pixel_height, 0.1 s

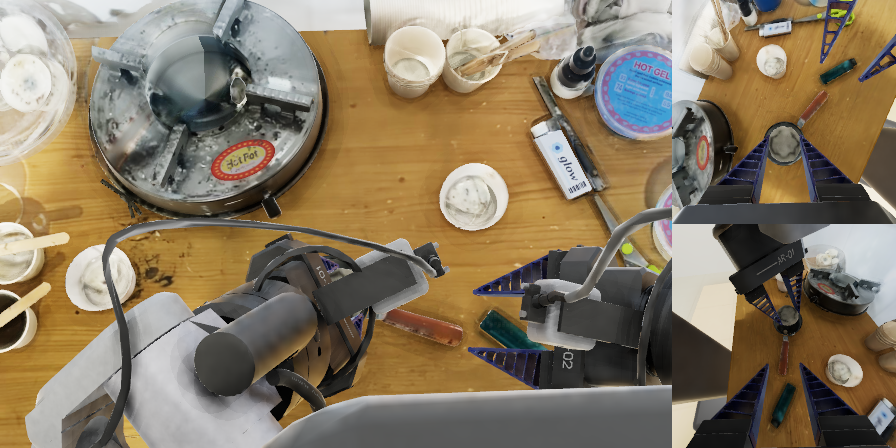R 119 774 73, -78 62 9, 11 0 99, 46. L 7 796 98, 37 86 34, 44 16 -88, 45. Camera 880, 0 98 20, 100 0 0

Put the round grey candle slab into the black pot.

R482322106500500500499 L343293076500500500455
